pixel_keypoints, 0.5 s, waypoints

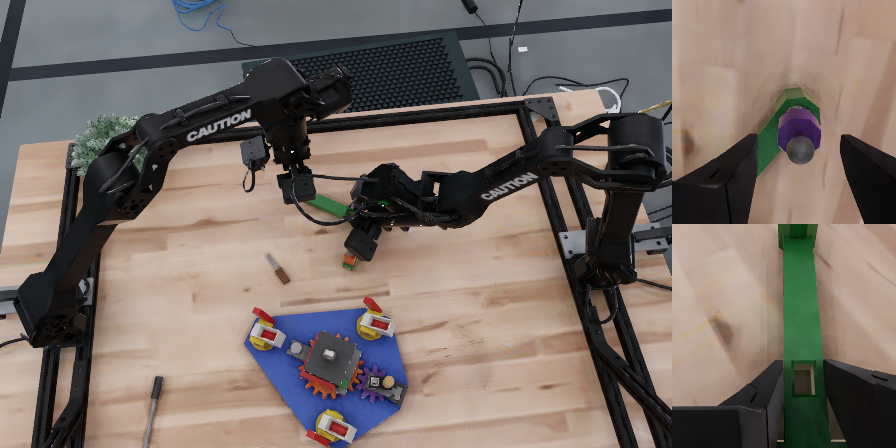R 30 -21 956, -62 1 78, 44 -82 36, 22. L -78 -91 929, -3 40 92, -22 -90 39, 41. Camera 884, -2 -41 -91

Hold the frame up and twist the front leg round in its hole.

R563481502513494504520474500 L456381520456409518462456517
